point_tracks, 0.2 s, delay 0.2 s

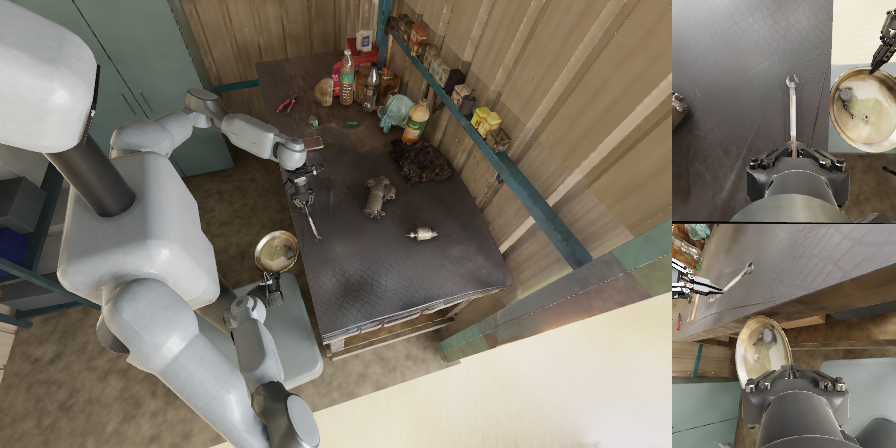R -218 185 1108, 9 -23 97, 29 94 20, 5. L -110 -37 1163, 15 70 69, -93 33 -13, 8. Camera 995, 0 -54 -84
0: (268.9, 286.3, 0.992)
1: (277.6, 269.5, 1.106)
2: (279.8, 275.5, 1.111)
10: (301.4, 191.3, 1.080)
11: (305.1, 215.9, 1.161)
12: (311.7, 213.6, 1.165)

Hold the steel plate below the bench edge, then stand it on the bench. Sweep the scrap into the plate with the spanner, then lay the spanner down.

0: (266.6, 287.7, 0.987)
1: (276.0, 271.2, 1.101)
2: (277.7, 275.9, 1.105)
10: (306.5, 190.6, 1.087)
11: (310.8, 214.8, 1.169)
12: (315.5, 213.1, 1.171)
